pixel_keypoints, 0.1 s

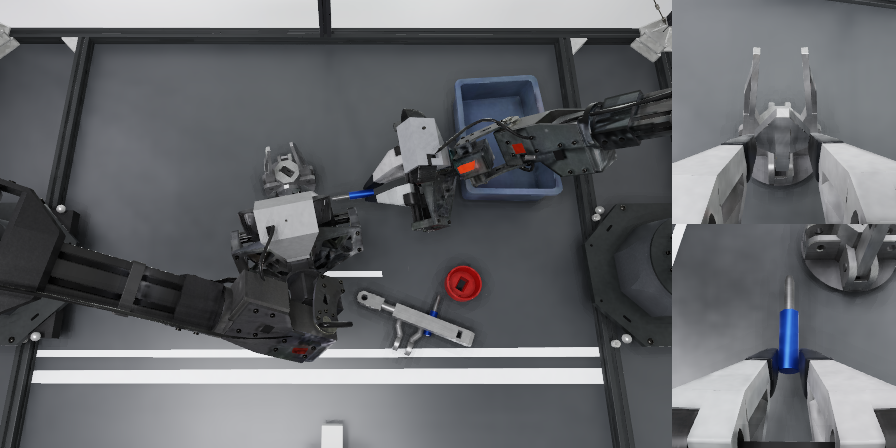R 52 -46 686, -76 24 60, -15 -97 20, 11. L -61 -38 620, -17 -70 69, 98 -20 4, 30. Camera 704, -1 -29 -96

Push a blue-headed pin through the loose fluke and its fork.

R595406538525457529523439526 L465562505461456502445461504
